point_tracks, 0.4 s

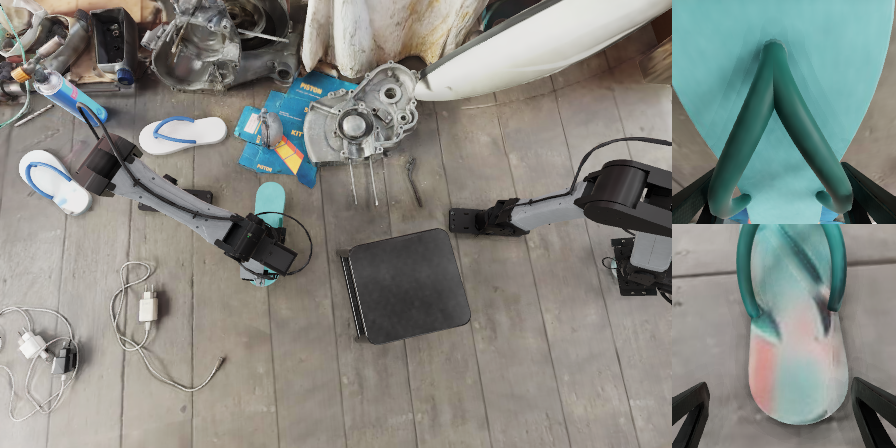R 777 106 846, 61 1 79, 10 99 -9, 97. L -184 36 823, -5 -1 100, -99 -11 -5, 73. Camera 890, 0 -19 -98
0: (636.2, 268.9, 0.752)
1: (626.5, 242.0, 0.852)
2: (634.7, 286.5, 0.841)
10: (254.5, 240.6, 0.703)
11: (246.1, 236.0, 0.821)
12: (282.3, 239.8, 0.825)

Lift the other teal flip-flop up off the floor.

0: (648.2, 253.5, 0.700)
1: (630.7, 227.3, 0.806)
2: (652.9, 273.0, 0.781)
10: (250.7, 223.3, 0.629)
11: (259.0, 231.0, 0.750)
12: (280.3, 226.0, 0.746)
